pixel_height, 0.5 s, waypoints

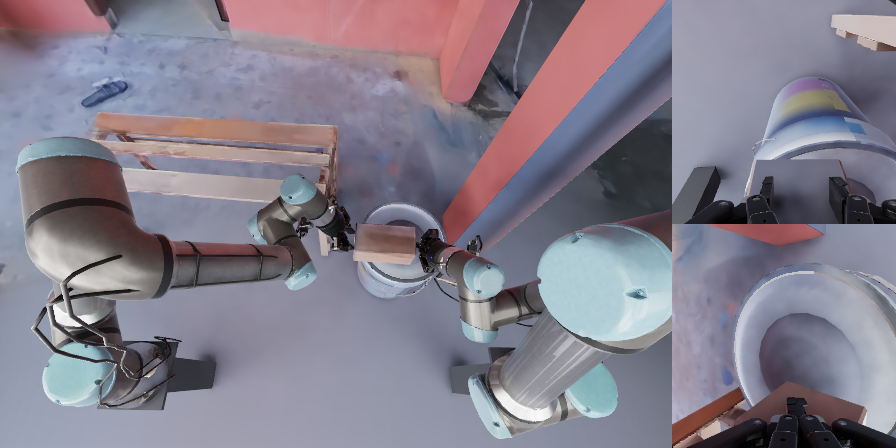R 252 877 359, -20 80 57, -7 57 -82, 1. L 45 888 381, 46 89 -4, 8 0 100, 49. Camera 1339, 0 90 44, 100 0 0

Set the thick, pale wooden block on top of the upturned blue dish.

R431238460500499501499 L366232453500501499501
